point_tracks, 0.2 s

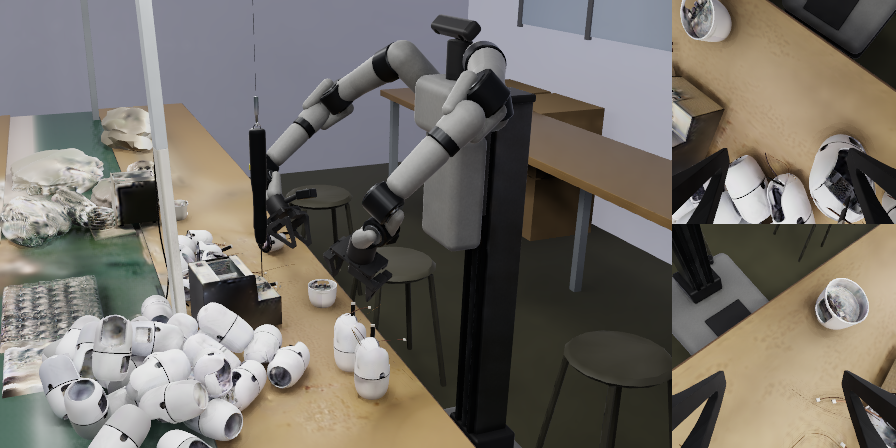R -92 47 2060, 54 82 -18, -39 5 -92, 89. L 35 126 1688, -16 71 68, 76 53 -38, 89. Camera 857, 0 -94 -34
0: (275.5, 204.0, 2.082)
1: (308.9, 240.8, 2.110)
2: (290.7, 243.9, 2.010)
10: (363.2, 244.3, 1.606)
11: (372.7, 298.9, 1.667)
12: (333.0, 269.6, 1.708)

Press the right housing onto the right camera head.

0: (275.2, 200.0, 2.089)
1: (305.5, 238.2, 2.127)
2: (290.6, 240.9, 2.023)
10: (365.9, 247.1, 1.608)
11: (376.0, 297.9, 1.679)
12: (333.9, 269.4, 1.711)
